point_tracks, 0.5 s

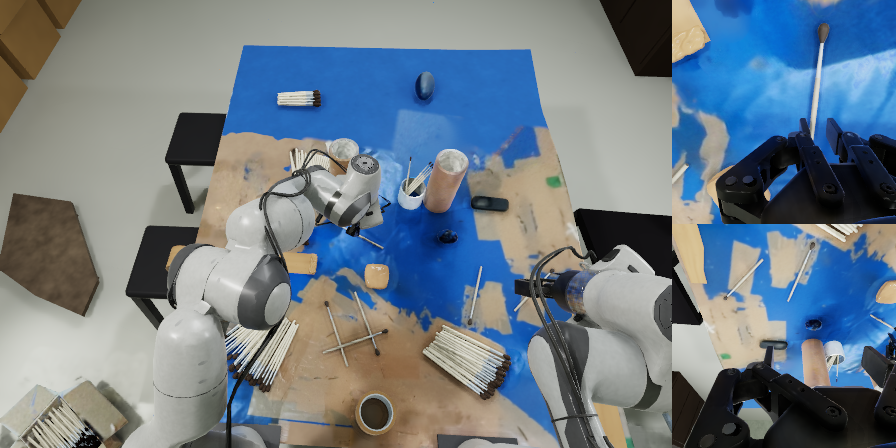R 419 123 799, 4 4 100, -100 -1 4, 88. L 69 15 1233, 0 46 89, 47 -79 41, 24. Camera 1140, 0 -49 -87
0: (575.6, 291.8, 0.679)
1: (568.9, 284.7, 0.797)
2: (515.0, 283.8, 0.801)
10: (360.1, 210.2, 1.126)
11: (361.1, 223.4, 1.242)
12: (354.9, 234.5, 1.224)

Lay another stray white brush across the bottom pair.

0: (575.7, 291.7, 0.679)
1: (568.9, 284.7, 0.797)
2: (515.0, 283.8, 0.801)
10: (359.8, 207.4, 1.138)
11: (360.7, 221.9, 1.252)
12: (354.0, 232.3, 1.234)
